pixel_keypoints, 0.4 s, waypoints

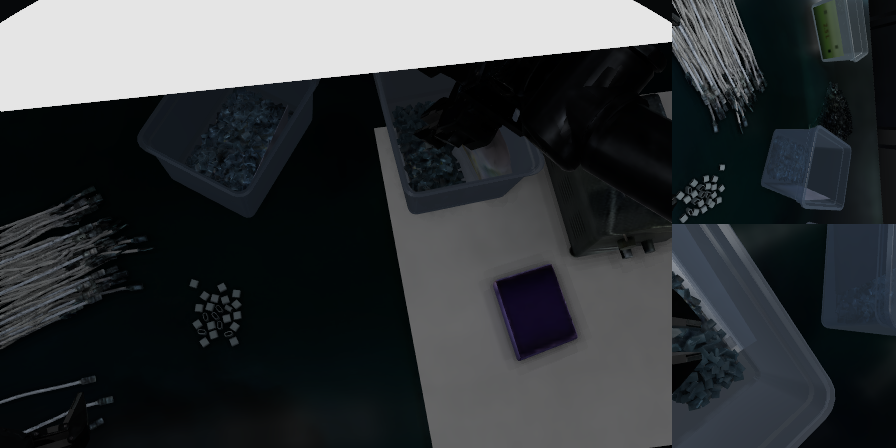R 126 -127 932, -41 10 91, 41 -87 28, 19. L -311 163 728, 11 -62 78, 99 13 -4, 107. Camera 920, 0 -31 -95

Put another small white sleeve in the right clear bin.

R645324373573358388593317388
